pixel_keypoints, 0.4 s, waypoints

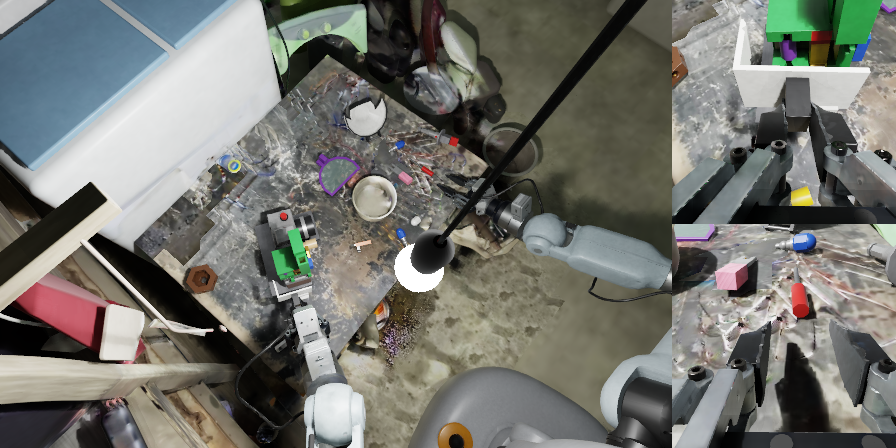R 304 -119 1178, -69 -49 53, 68 -69 24, 36. L -88 171 931, -30 -47 83, 94 -27 19, 14. Camera 1099, 0 -33 -94

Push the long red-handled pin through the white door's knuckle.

R645465500602444501613427499 L475663523466604518457609522
